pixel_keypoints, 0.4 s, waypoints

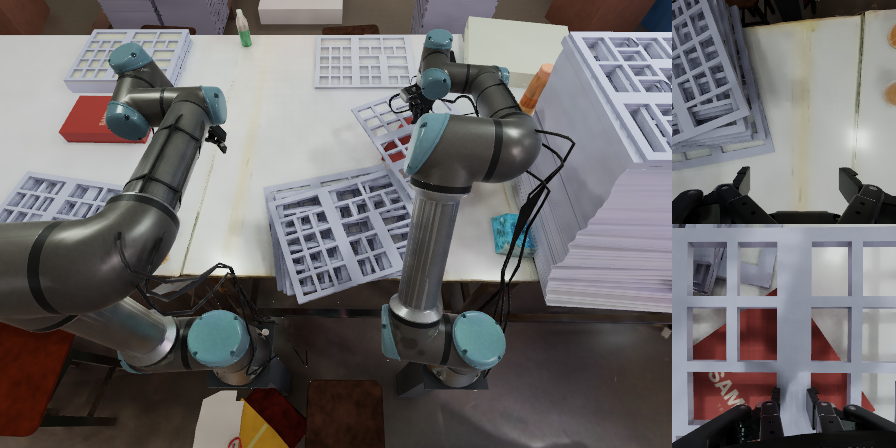R 285 -346 1223, 1 51 86, -42 -78 46, 28. L -349 -197 976, 23 45 86, -97 10 21, 87. Camera 984, -1 -51 -86

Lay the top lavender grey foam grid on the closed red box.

R607307528600350531597345520 L350350500358399501394391499
